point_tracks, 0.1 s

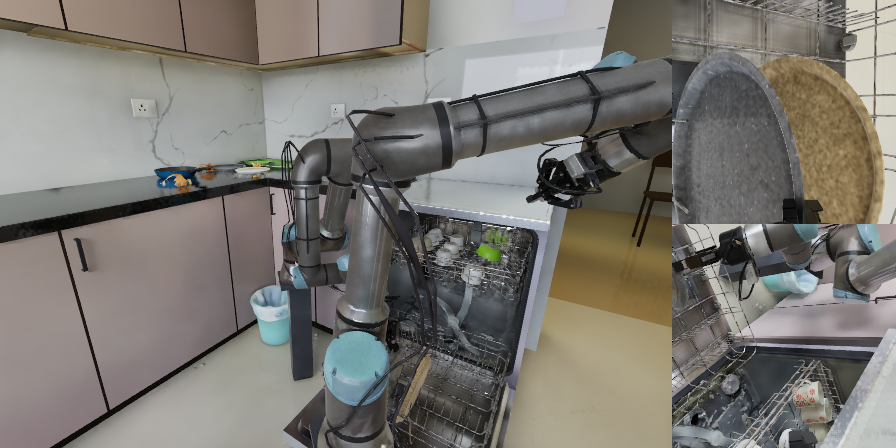R 470 -60 764, -32 40 86, -27 -91 32, 0. L 180 384 1002, 46 88 -8, 66 -40 -63, 6. Camera 1115, 0 -95 -30
0: (583.7, 171.5, 0.661)
1: (535.8, 202.3, 0.760)
2: (531.9, 194.8, 0.767)
10: (375.5, 312.5, 1.011)
11: (396.9, 346.7, 0.993)
12: (390.3, 348.0, 1.010)

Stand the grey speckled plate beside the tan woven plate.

0: (583.7, 171.6, 0.660)
1: (535.8, 202.4, 0.760)
2: (531.9, 194.9, 0.767)
10: (375.0, 316.0, 1.016)
11: (395.5, 350.2, 1.000)
12: (390.5, 351.2, 1.013)
